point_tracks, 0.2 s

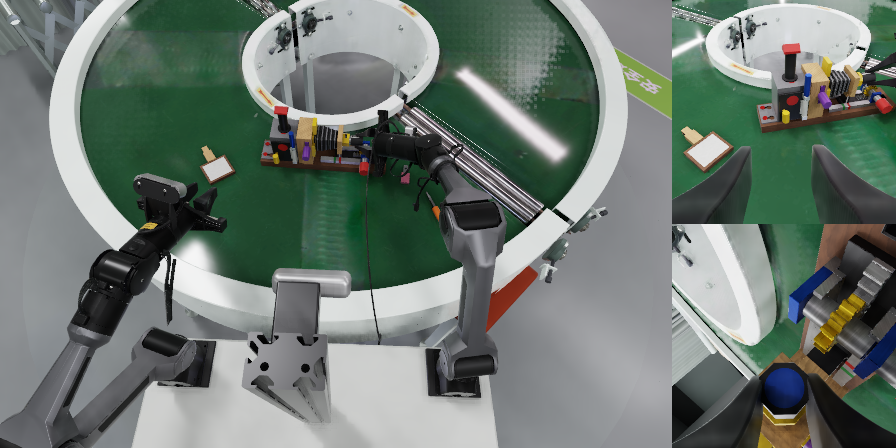R 67 -216 1050, -65 -26 72, -5 95 29, 26. L -250 -60 754, 28 -60 75, 95 26 -15, 35. Camera 921, 1 -47 -88
0: (396.4, 146.5, 0.964)
1: (362.3, 132.2, 1.044)
2: (361.1, 150.0, 1.057)
10: (163.6, 231.5, 0.664)
11: (215.8, 195.8, 0.750)
12: (189.1, 188.5, 0.758)

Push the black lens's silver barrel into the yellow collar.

0: (396.0, 146.6, 0.965)
1: (361.9, 132.6, 1.044)
2: (360.6, 149.5, 1.057)
10: (163.5, 231.4, 0.664)
11: (215.9, 195.8, 0.750)
12: (188.8, 188.3, 0.758)
